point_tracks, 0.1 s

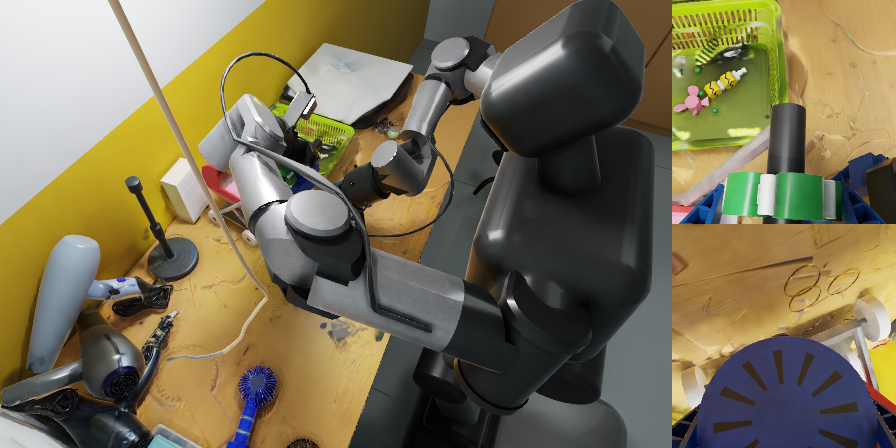R -73 -44 996, -73 25 63, -52 39 -76, 84. L -70 -160 913, 32 -7 94, 87 42 -26, 59. Camera 866, 0 -59 -81
0: (342.5, 191.6, 0.920)
1: (318.2, 198.9, 1.036)
2: (294.0, 213.9, 0.957)
10: (281.5, 148.3, 0.800)
11: (320.0, 160.4, 0.903)
12: (290.7, 147.3, 0.923)

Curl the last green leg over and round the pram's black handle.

0: (342.6, 191.7, 0.920)
1: (313.7, 201.6, 1.020)
2: (299.0, 210.7, 0.972)
10: (281.2, 147.7, 0.801)
11: (319.1, 158.1, 0.903)
12: (292.7, 150.6, 0.924)
